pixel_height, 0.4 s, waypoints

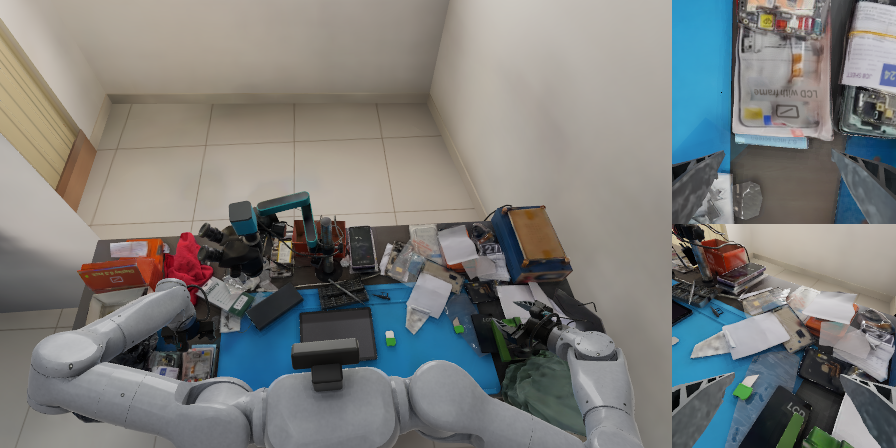R 461 1080 425, -46 58 68, 82 -2 57, 82. L -430 1185 383, 0 100 -8, -99 -1 -13, 83. Camera 1244, -1 83 56, 100 1 0

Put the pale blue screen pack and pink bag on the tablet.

L199341055500505499500
